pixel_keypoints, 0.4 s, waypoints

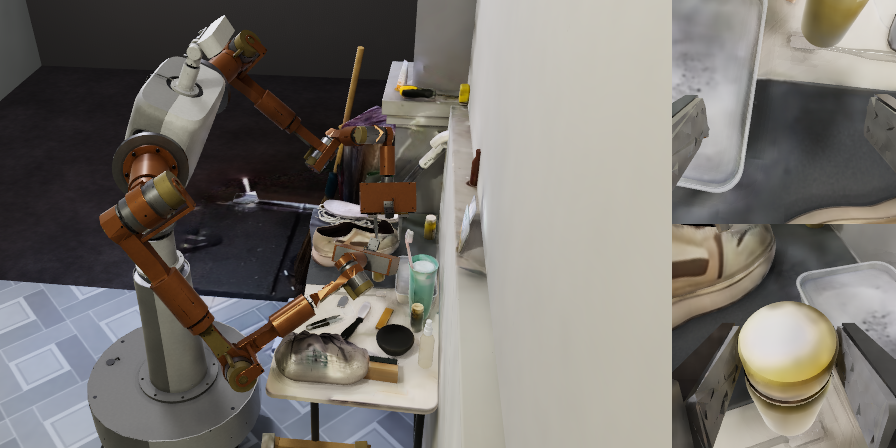R 114 92 1934, 34 1 94, 92 22 -33, 32. L 147 33 2002, 1 100 6, -100 2 -2, 55. Camera 1300, 0 -83 -56

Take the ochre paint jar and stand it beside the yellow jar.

R530548508536543506543546512 L550469496533530500556535492
